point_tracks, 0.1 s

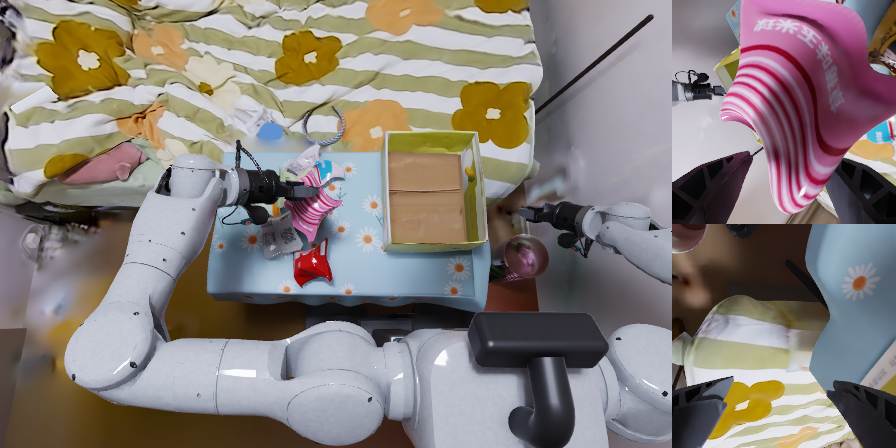R 546 -47 1050, -32 -21 92, -95 8 -31, 79. L -61 -82 856, 78 -4 62, -61 -23 76, 48. Camera 1061, 0 -24 -97
0: (572.6, 215.3, 0.939)
1: (547.7, 205.8, 1.065)
2: (519.5, 208.1, 1.035)
10: (260.3, 186.3, 0.782)
11: (300.5, 185.3, 0.882)
12: (317.4, 190.0, 0.830)

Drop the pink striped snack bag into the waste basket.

0: (573.2, 215.3, 0.938)
1: (548.3, 205.6, 1.064)
2: (520.0, 207.9, 1.034)
10: (260.6, 185.3, 0.780)
11: (301.8, 184.4, 0.877)
12: (317.4, 188.8, 0.829)
